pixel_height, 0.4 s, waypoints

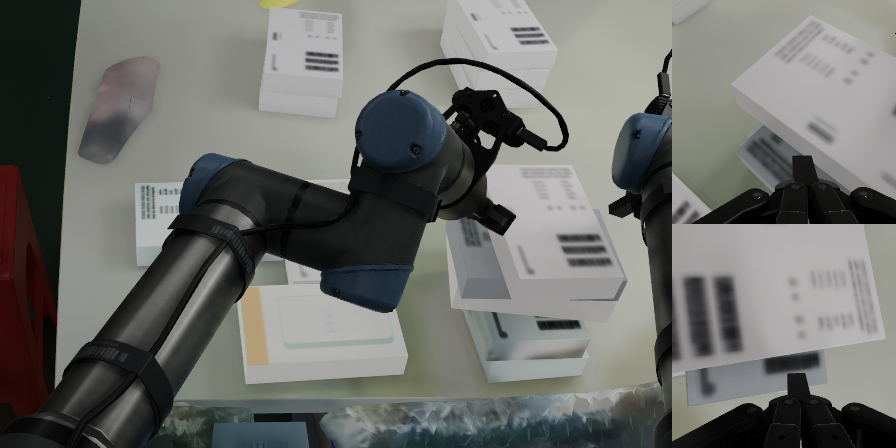R 428 720 820, -35 88 33, 3 -34 94, 0. L 250 720 794, 46 73 50, 73 0 -68, 1. Camera 924, 8 69 72, 99 -11 0

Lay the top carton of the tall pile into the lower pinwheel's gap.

R618213195500500500500 L480217194500500500499
